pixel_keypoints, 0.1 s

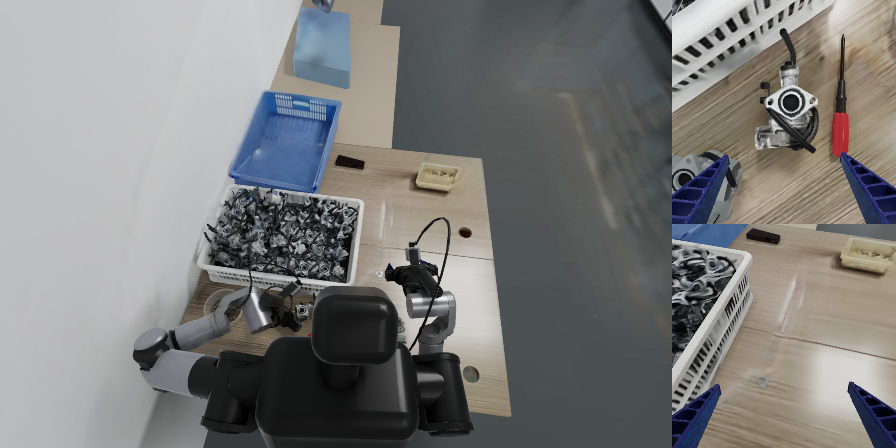R 236 132 1266, -10 -36 93, 99 -12 6, 103. L -162 313 1289, 27 25 93, 76 55 -36, 96. Camera 1375, 1 -56 -83

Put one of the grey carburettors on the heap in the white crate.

L441633507465649508444619505
